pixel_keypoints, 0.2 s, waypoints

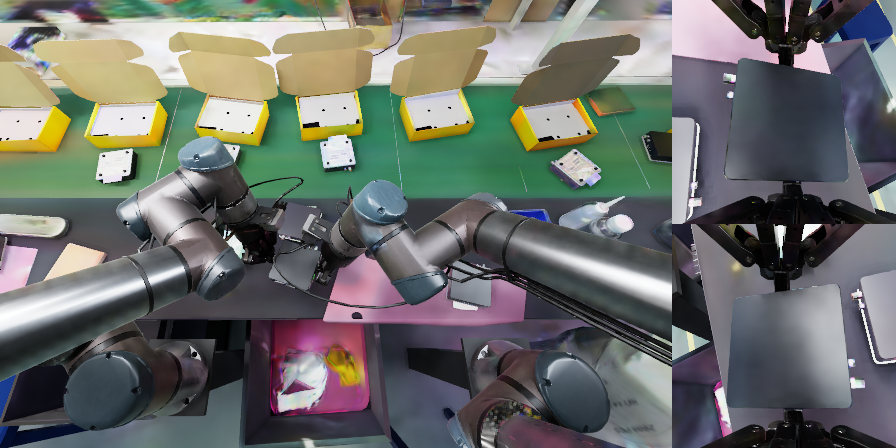R -38 114 676, -36 49 79, 32 -74 60, 0. L -158 86 686, 20 66 72, -31 74 -60, 0. Camera 750, 0 -39 -92

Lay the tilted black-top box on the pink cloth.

R513544497492576500494570494 L429512499447561501449555495
